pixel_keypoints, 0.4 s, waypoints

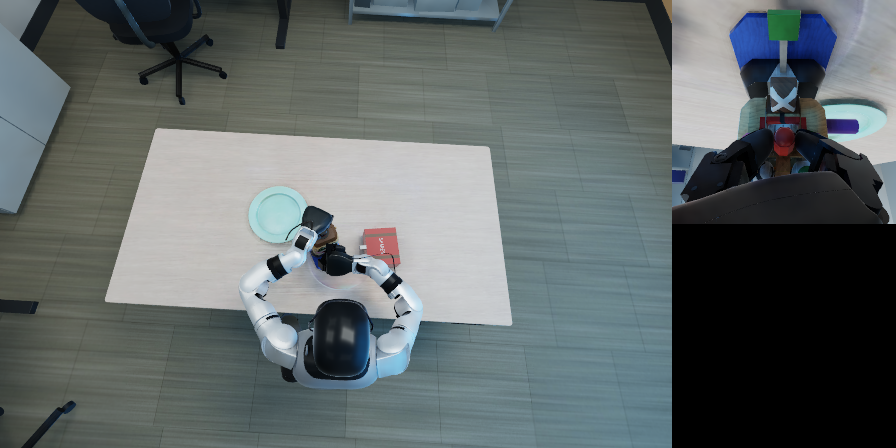R -24 101 1032, -31 -40 86, -91 39 -15, 17, tips -9 72 128, -9 93 127, -47 41 57. L -48 23 979, 0 32 95, 61 -75 26, 28, tips 3 66 123, 3 102 129, 45 46 56. Camera 1132, 1 -32 -95

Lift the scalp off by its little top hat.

R510589487501557487495560490i500500500 L484492497487506494484514501
